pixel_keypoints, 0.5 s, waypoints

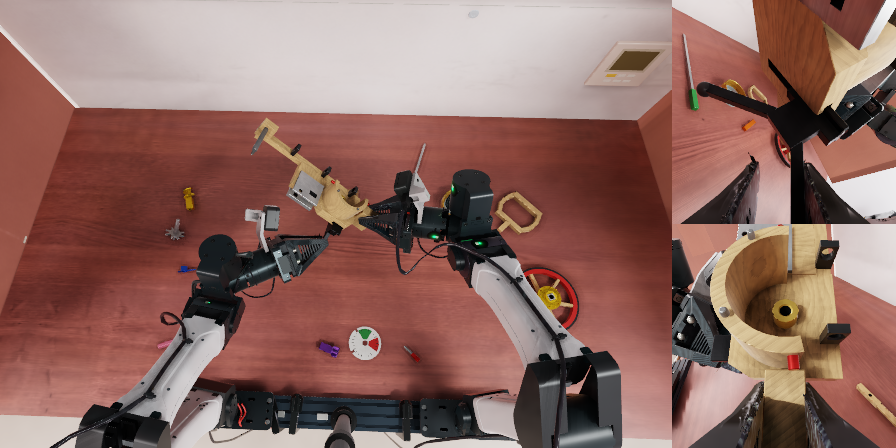R 56 -15 737, -96 -12 26, 26 -77 58, 20. L -33 34 740, 90 -36 25, 32 14 -94, 24. Camera 934, -1 -38 -93

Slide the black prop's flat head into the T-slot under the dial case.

R597500503529494513532483497 L430570512490522508485519502
